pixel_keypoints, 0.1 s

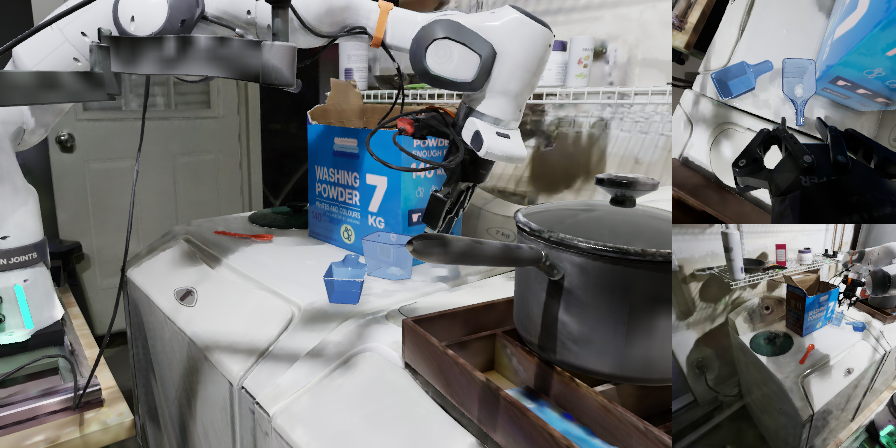R 160 19 858, -28 84 47, 56 -26 79, 52. Camera 307, 0 -97 -24

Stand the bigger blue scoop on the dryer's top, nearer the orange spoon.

R622430512586537513603518508
